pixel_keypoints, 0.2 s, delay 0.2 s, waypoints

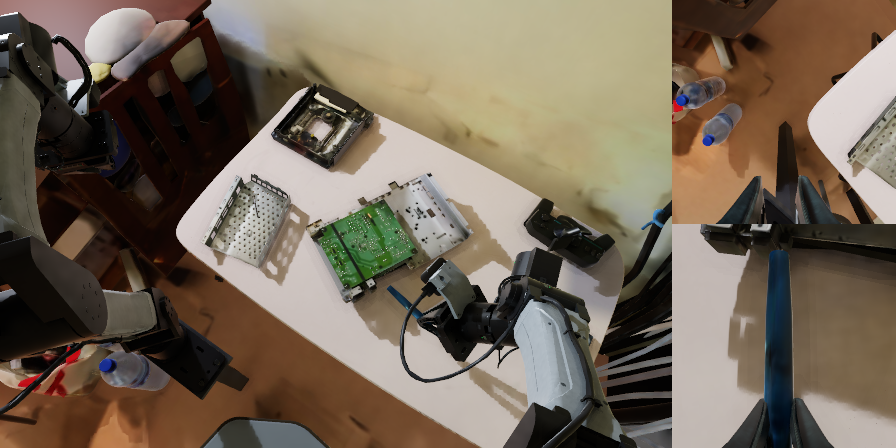R 148 155 728, -57 13 81, 65 -54 54, 13. L -356 -92 683, -5 25 97, 97 -23 10, 18. Camera 789, 0 -43 -90

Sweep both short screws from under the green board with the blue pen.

R647633522587638527594627517 L225356499282406500253415499
